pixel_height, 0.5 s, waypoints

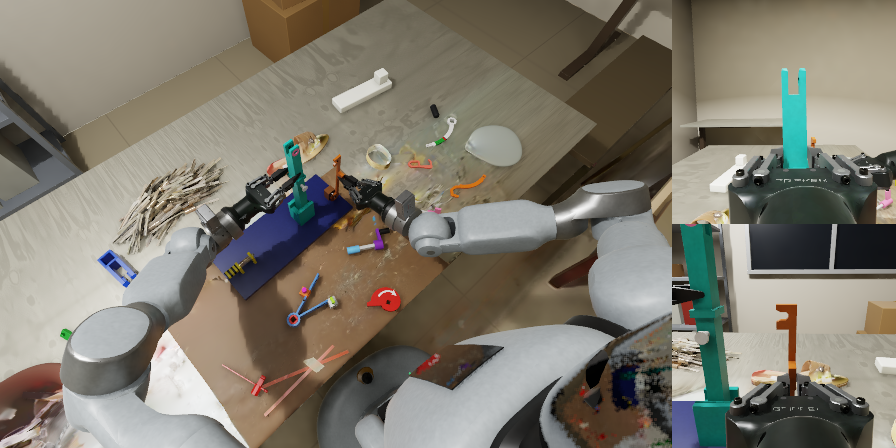R 15 806 532, -68 22 70, 72 1 70, 9. L -104 712 485, 72 -4 69, 69 0 -73, 28. Camera 960, 0 90 44, 100 0 0

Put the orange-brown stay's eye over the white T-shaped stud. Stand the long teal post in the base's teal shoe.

R339175155500500500491 L293172249500500500489
